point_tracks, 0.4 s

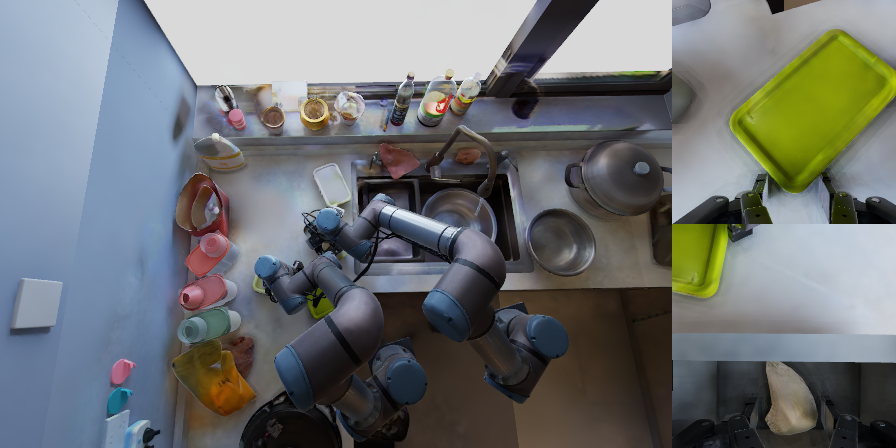R -25 62 1337, 0 24 97, -60 -77 19, 59. L -140 228 1312, 23 31 92, -32 92 -23, 48. Camera 1339, 0 -25 -97
0: (329.0, 233.1, 1.221)
1: (335.8, 247.6, 1.330)
2: (323.7, 231.8, 1.345)
10: (288.7, 277.6, 1.202)
11: (296.8, 291.3, 1.304)
12: (302.9, 274.4, 1.320)

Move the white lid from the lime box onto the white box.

0: (329.0, 232.4, 1.209)
1: (335.9, 247.2, 1.318)
2: (323.7, 231.2, 1.334)
10: (286.8, 276.6, 1.191)
11: (295.2, 290.5, 1.293)
12: (301.4, 273.4, 1.309)
